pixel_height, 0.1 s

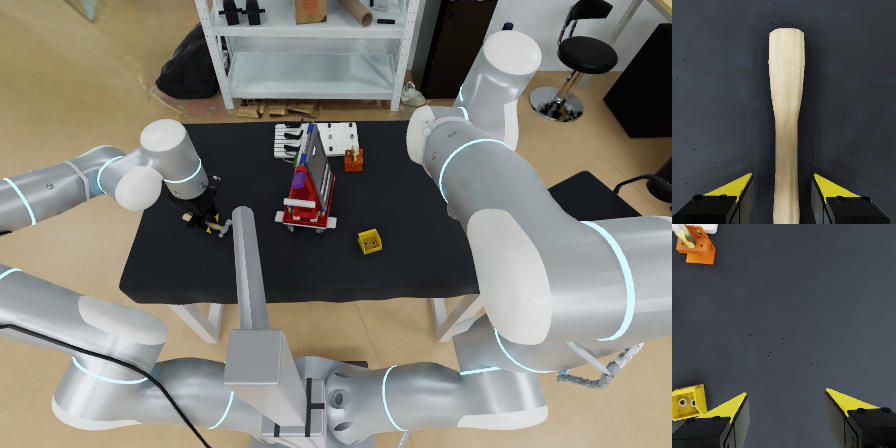R 292 715 632, -3 99 17, 98 0 18, 48. L -369 950 610, 1 100 0, 34 0 94, 36. Camera 965, 1 84 55, 100 -2 0

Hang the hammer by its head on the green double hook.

R445171251500500500501 L211225015500500500464
